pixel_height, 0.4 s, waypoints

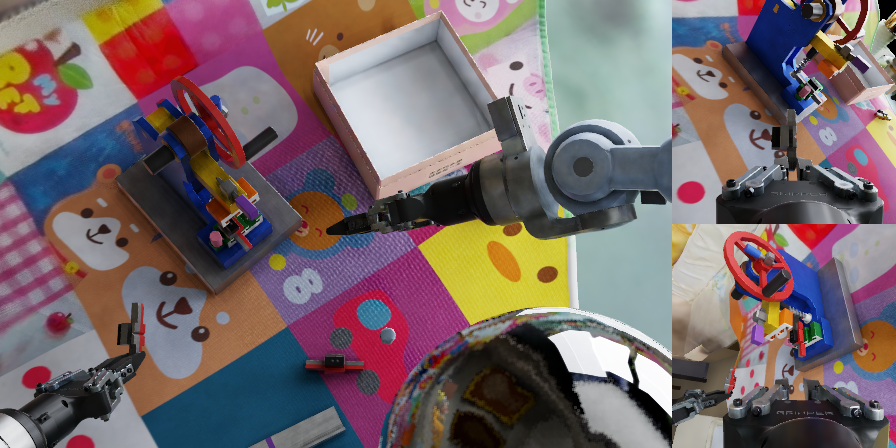R 3 961 397, -84 54 0, 50 78 38, 17. L -223 1000 260, 44 65 62, 87 -49 -10, 10. Camera 1113, 0 92 39, 100 0 0

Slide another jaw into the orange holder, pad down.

R345227147497502502499 L170364126502491482490
